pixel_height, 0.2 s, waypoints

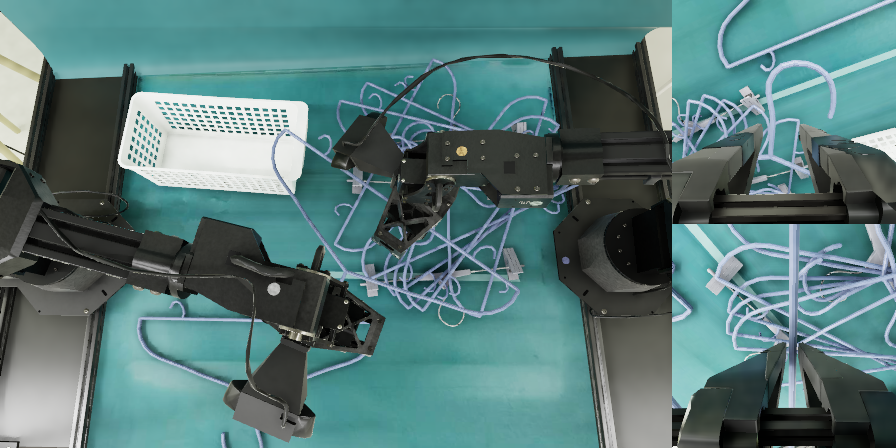R 104 618 172, 2 100 0, 60 -1 80, 3. L -31 565 35, -2 100 1, -93 -2 37, 24. Camera 799, -1 97 26, 100 1 0

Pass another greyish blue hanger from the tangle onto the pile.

R407219187500499502497 L323303236499500499501
